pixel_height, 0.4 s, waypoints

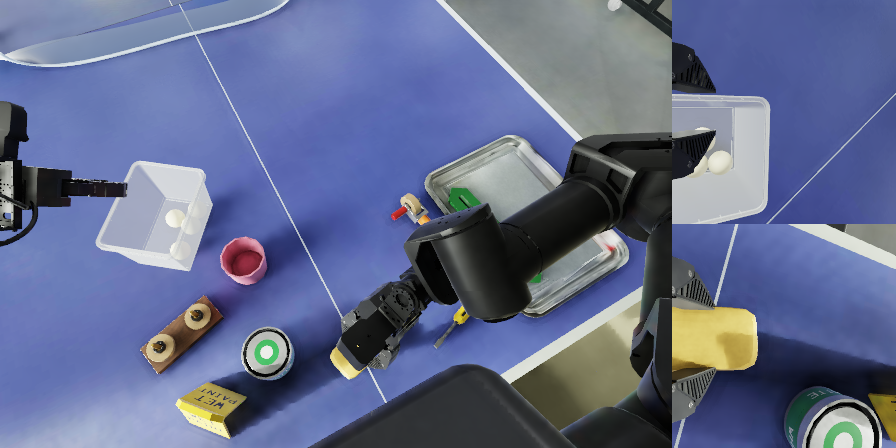R 47 723 93, -24 94 -23, -67 1 74, 54. L -415 590 357, 16 86 49, 98 -9 -17, 36. Camera 756, 0 90 43, 100 0 0

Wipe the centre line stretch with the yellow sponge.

R363343050500502502493 L112188166500500500501
